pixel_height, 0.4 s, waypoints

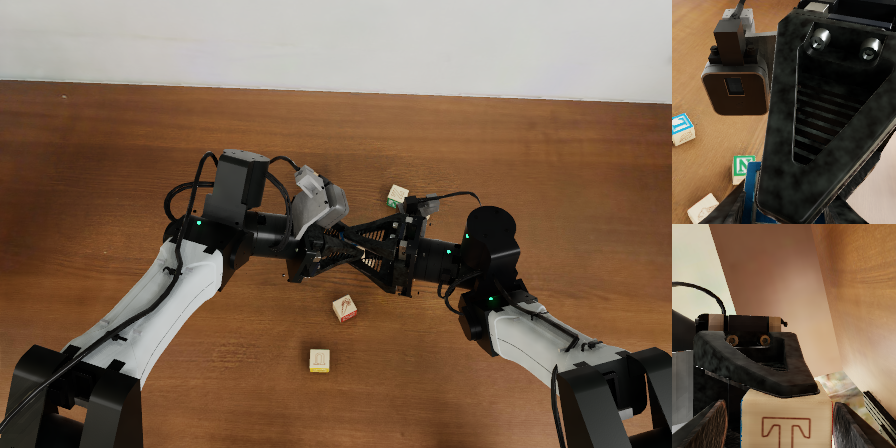R 28 699 300, -97 10 24, 3 96 -27, 51. L 28 703 303, 91 41 7, 19 -26 -95, 30. Camera 906, 1 90 43, 100 -1 0

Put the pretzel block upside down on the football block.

R353246206500500500467 L352245203500500500488
